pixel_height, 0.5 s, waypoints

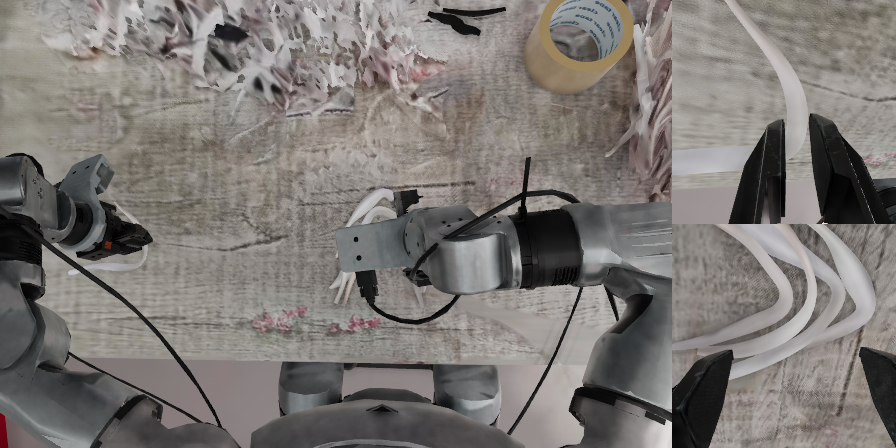R 24 642 65, -17 98 11, -14 -14 98, 73. L -316 649 60, 24 96 -11, 95 -21 25, 12. Camera 704, -9 99 13, 100 9 0

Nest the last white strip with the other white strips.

R444240074497495498507 L185225059498541501488
